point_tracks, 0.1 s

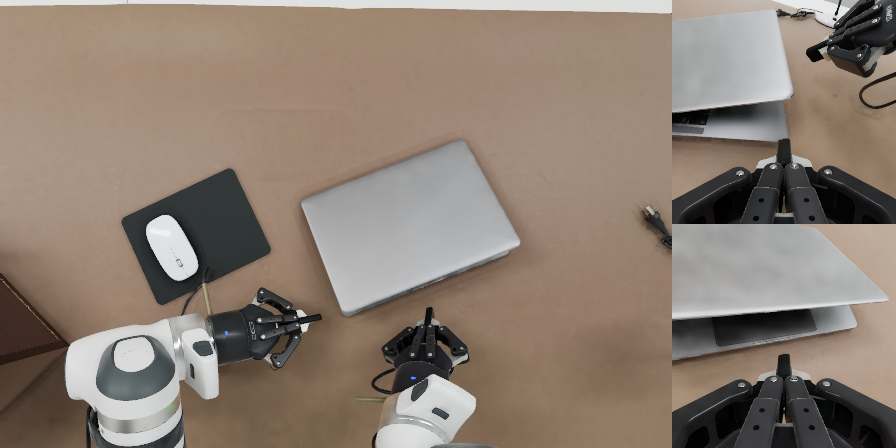R 147 145 805, 24 -59 77, 93 -9 -36, 0. L -37 151 818, 90 -12 42, 27 91 -31, 0. Camera 879, 1 -11 -99
0: (421.1, 380.5, 0.713)
1: (423.6, 317.2, 0.808)
2: (436.4, 316.9, 0.801)
10: (238.9, 335.0, 0.768)
11: (314.4, 325.4, 0.815)
12: (311.2, 313.1, 0.821)

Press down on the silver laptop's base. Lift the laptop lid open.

0: (420.2, 378.2, 0.713)
1: (421.7, 315.0, 0.809)
2: (434.5, 314.7, 0.802)
10: (239.7, 332.1, 0.769)
11: (315.4, 321.8, 0.814)
12: (312.2, 309.6, 0.820)
